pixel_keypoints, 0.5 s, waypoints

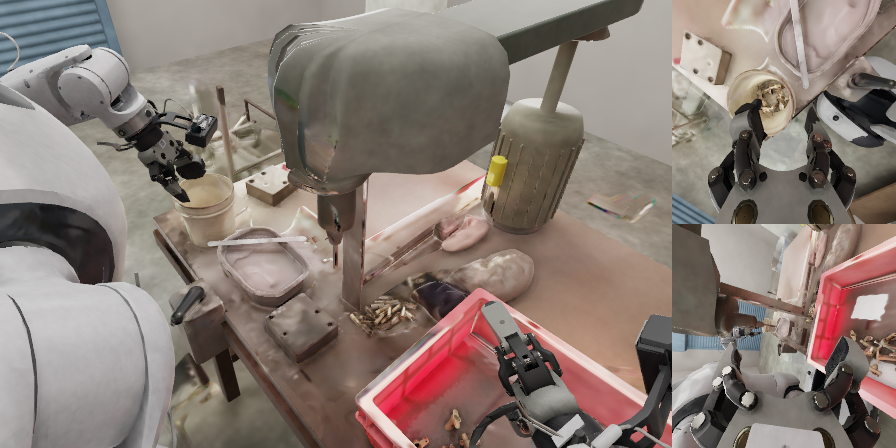R 176 128 463, -6 -39 92, 44 82 37, 121. L -289 -73 896, 44 67 60, -12 71 -69, 56. Camera 687, 0 -77 -64

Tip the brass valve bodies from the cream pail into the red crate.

R731838495647612497686761497 L315378499348467502362432497
